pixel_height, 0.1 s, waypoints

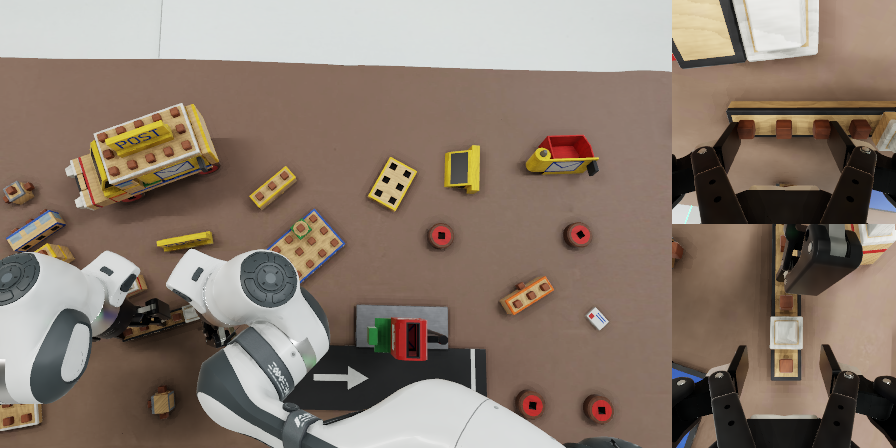R -230 813 -35, -48 86 -15, -29 0 96, 61. L -347 853 -69, 7 97 -24, 96 0 29, 77. Camera 878, 2 99 15, 100 -2 0

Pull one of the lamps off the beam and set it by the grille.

R200310064500501500501 L143327025501501500460
